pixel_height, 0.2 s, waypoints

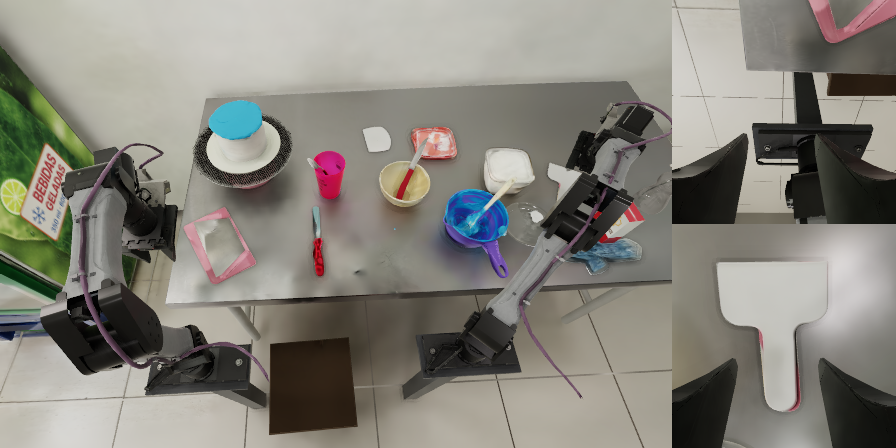R 692 796 657, 33 77 54, 89 -6 -46, 61. L -380 710 349, -1 99 13, 100 0 7, 50. Camera 890, 0 86 52, 100 0 0

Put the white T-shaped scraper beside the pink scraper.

R579175070502498500501 L161255179500499500499
